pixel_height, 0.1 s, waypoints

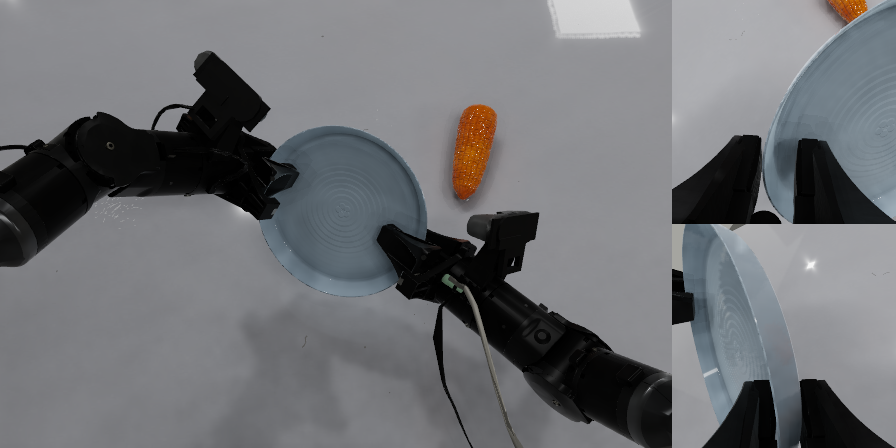R 71 549 259, -63 26 73, 70 60 39, 13. L -68 512 328, 58 69 43, 64 -6 -77, 18. Camera 694, 0 89 45, 100 0 0

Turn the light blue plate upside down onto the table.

R401237145501500500487 L253166199499499500501
